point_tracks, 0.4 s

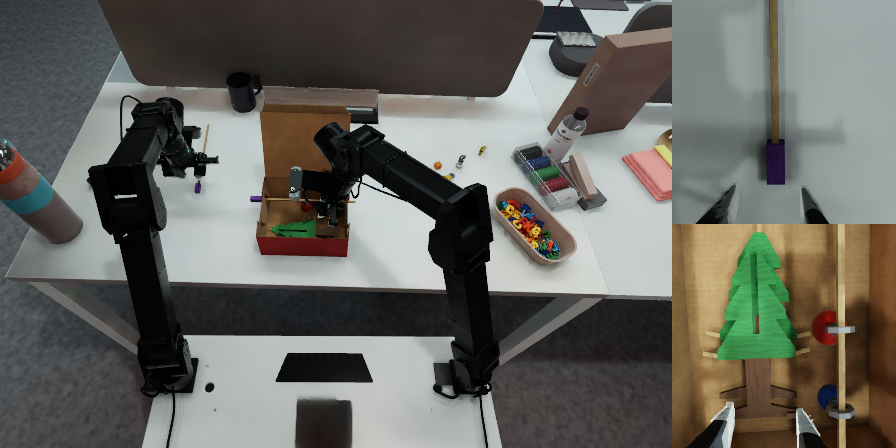R -31 -37 933, -36 45 82, 4 -87 49, 32. L -374 -122 1036, -4 37 93, 100 -3 5, 31. Camera 871, 3 -54 -84
0: (341.8, 180.4, 0.835)
1: (322.0, 217.7, 0.920)
2: (323.2, 198.7, 0.946)
10: (176.4, 152.3, 0.925)
11: (201.8, 176.7, 1.038)
12: (181.9, 177.2, 1.035)

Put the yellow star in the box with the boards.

0: (366.0, 169.6, 0.828)
1: (341.6, 203.2, 0.920)
2: (348.2, 184.9, 0.945)
10: (176.5, 152.4, 0.925)
11: (201.7, 176.8, 1.038)
12: (182.0, 177.2, 1.035)
